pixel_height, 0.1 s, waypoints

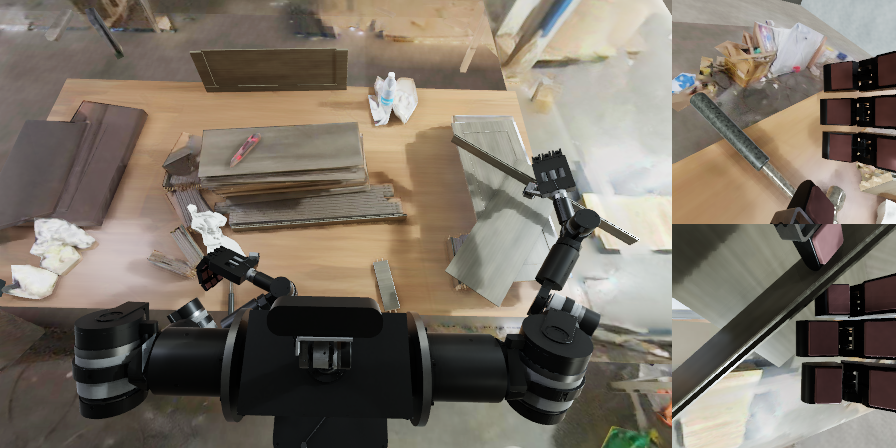R 809 1143 734, -44 70 56, 72 -9 68, 9, tips -19 94 159, -32 115 144, -39 117 105, -36 137 81. L -426 1270 375, -27 79 56, 95 13 28, 41, tips -21 -98 158, -31 -139 155, -38 -160 132, -37 -178 104. Camera 1370, 0 90 43, 100 0 0

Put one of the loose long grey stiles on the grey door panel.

R536183207500497502498t500500500i500500500m500500500r500500500 L225278099499500500499t499501501i500501500m500501500r500501500
